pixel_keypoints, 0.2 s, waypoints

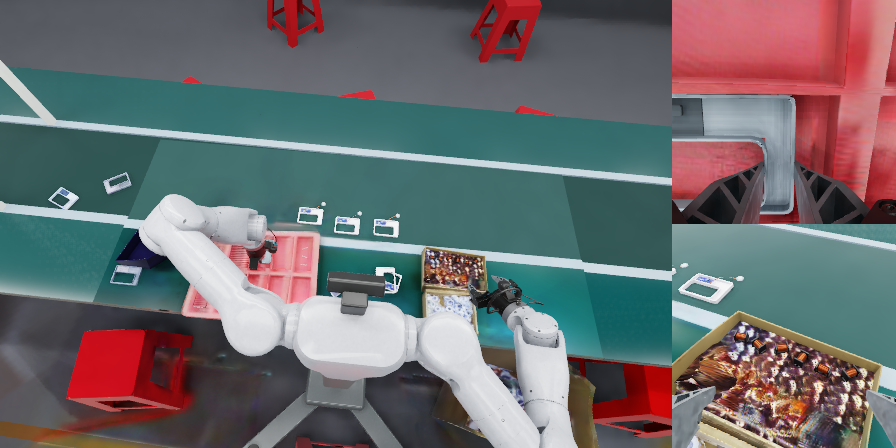R 457 180 1140, -22 -42 88, 96 -23 13, 82. L -283 130 1314, -7 47 88, -4 88 -47, 16. Camera 1266, 2 -46 -89

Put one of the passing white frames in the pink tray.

L416534502422558505422551500
